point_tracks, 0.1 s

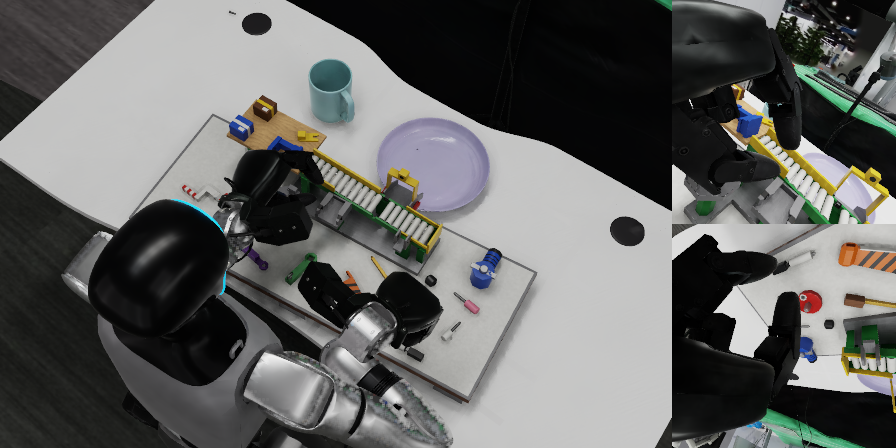R 72 139 1350, -13 46 88, 50 -74 46, 21, tips -9 70 130, -7 100 128, -48 45 62. L -35 -54 1425, 65 17 74, -33 94 8, 17, tips 6 -78 129, 8 -96 128, -40 -46 63. Camera 1383, 0 -50 -86
0: (401.7, 287.3, 1.244)
1: (379.1, 332.0, 1.340)
2: (392.6, 309.5, 1.359)
3: (-0.009, 0.070, 0.130)
4: (-0.007, 0.100, 0.128)
5: (-0.048, 0.045, 0.062)
10: (256.5, 172.2, 1.336)
11: (308.9, 200.0, 1.427)
12: (316.9, 177.2, 1.424)
13: (0.006, -0.078, 0.129)
14: (0.008, -0.096, 0.128)
15: (-0.040, -0.046, 0.063)

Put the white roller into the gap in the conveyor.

0: (398.4, 300.3, 1.268)
1: (380.6, 345.9, 1.363)
2: (395.8, 319.8, 1.384)
4: (-0.007, 0.099, 0.128)
10: (256.3, 172.3, 1.336)
11: (308.3, 201.7, 1.427)
12: (317.4, 175.7, 1.423)
